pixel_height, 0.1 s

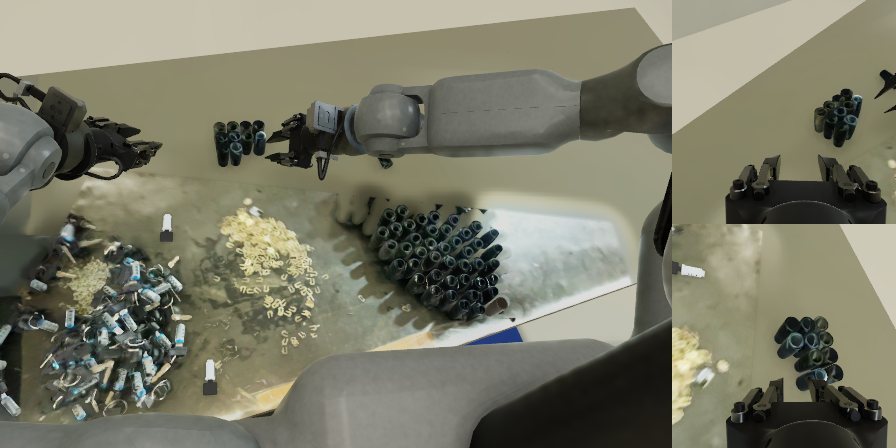R 37 797 567, -50 80 32, -2 -38 92, 30. L -166 733 514, 34 69 64, 87 3 -49, 44. Camera 869, 18 87 46, 98 -20 0

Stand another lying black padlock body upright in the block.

R281147077519467473509 L147139136500500500501
